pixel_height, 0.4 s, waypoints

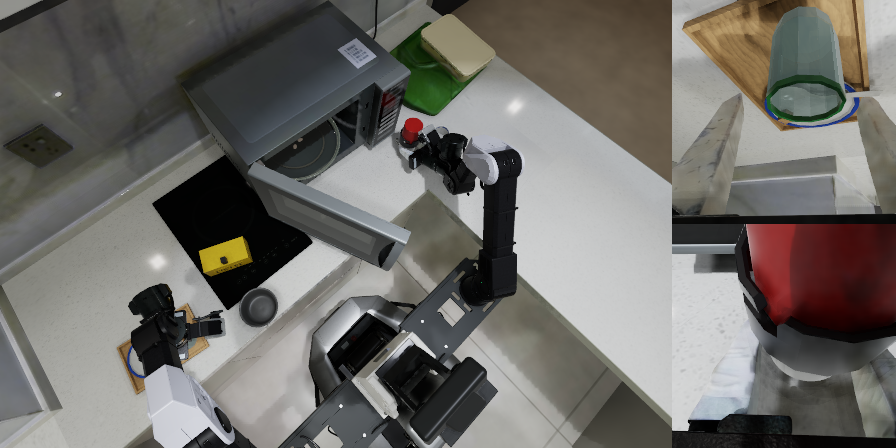R 237 896 601, -55 40 73, 81 3 59, 52. L -387 839 7, -33 94 -6, 21 1 -98, 68. Camera 926, 0 94 34, 100 0 0

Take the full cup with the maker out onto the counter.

R409145020504501501460 L179339086500500500501
